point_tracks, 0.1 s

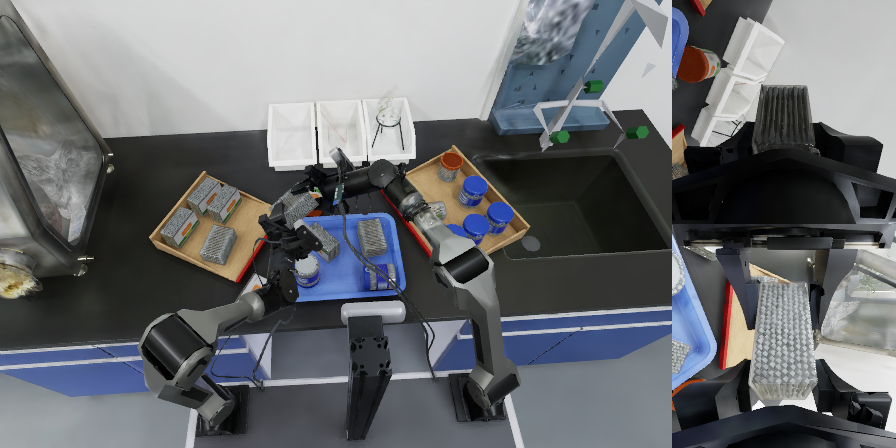R -77 -65 978, -84 18 51, -52 -54 -66, 45. L -118 -21 974, 0 -77 64, -52 -54 -66, 46. Camera 1032, -1 -55 -83
0: (346.5, 186.0, 0.917)
1: (311.7, 205.0, 1.000)
2: (296.2, 189.1, 0.957)
10: (282.9, 256.3, 0.897)
11: (278.6, 207.6, 0.952)
12: (295.1, 222.8, 0.995)

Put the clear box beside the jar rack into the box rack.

0: (346.7, 185.8, 0.917)
1: (315.0, 207.9, 1.009)
2: (293.1, 185.4, 0.948)
10: (282.5, 256.4, 0.898)
11: (280.9, 209.7, 0.959)
12: (293.0, 220.9, 0.991)
